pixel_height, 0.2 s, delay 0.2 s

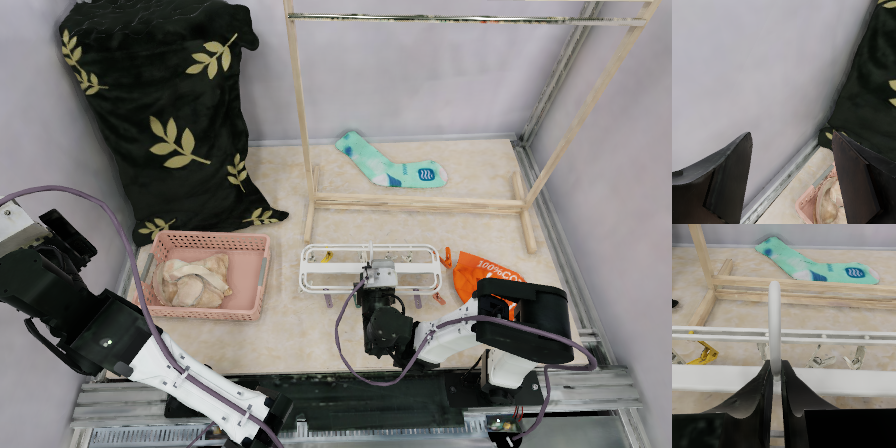R 58 779 418, -3 -3 100, 100 -2 3, 6. L -463 503 320, -68 0 73, 73 0 68, 62. Camera 932, -2 83 56, 100 2 0

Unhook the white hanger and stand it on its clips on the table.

R371273121499502499494 L038241429500500500501
